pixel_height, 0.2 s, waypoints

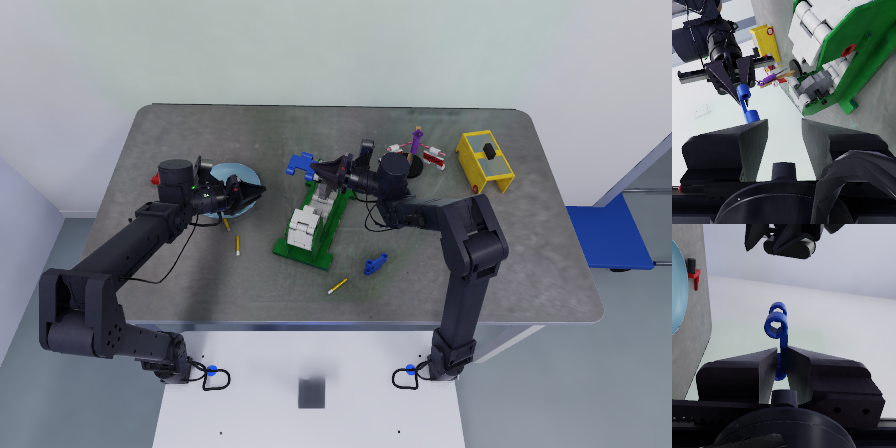R -35 683 572, -96 -9 28, 5 -99 -16, 6. L -163 709 516, 83 33 45, -43 89 14, 29. Camera 928, 2 85 52, 100 -2 0

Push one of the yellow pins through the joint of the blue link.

R315167246500500500494 L254202194502491521499
